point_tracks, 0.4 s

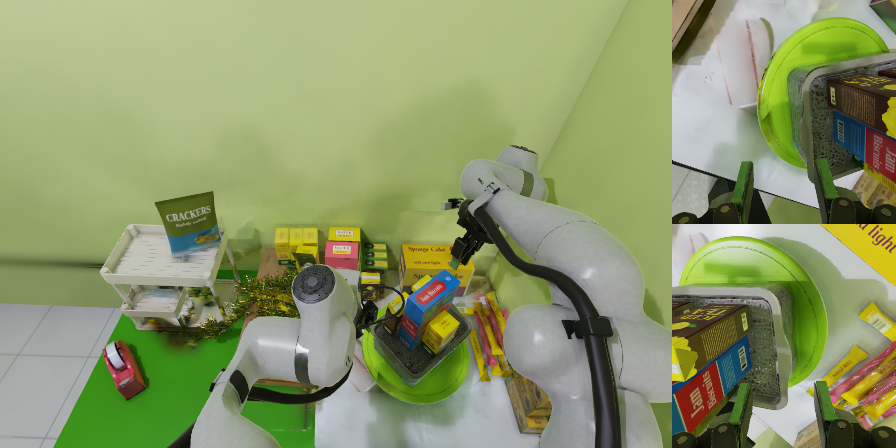R 347 109 991, -27 83 50, 76 -14 64, 48. L 52 259 822, 25 49 83, 78 -61 13, 47. Camera 1073, 1 -70 -71
0: (479.0, 227.6, 0.931)
1: (452.5, 265.1, 0.969)
2: (465.4, 260.1, 1.012)
10: (346.6, 320.9, 0.722)
11: (369.1, 325.2, 0.827)
12: (346.8, 343.8, 0.818)

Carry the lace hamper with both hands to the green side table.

0: (485.6, 229.5, 0.920)
1: (457.5, 267.0, 0.957)
2: (469.5, 261.8, 1.002)
10: (358.3, 320.5, 0.726)
11: (380.4, 323.9, 0.830)
12: (359.3, 344.2, 0.821)
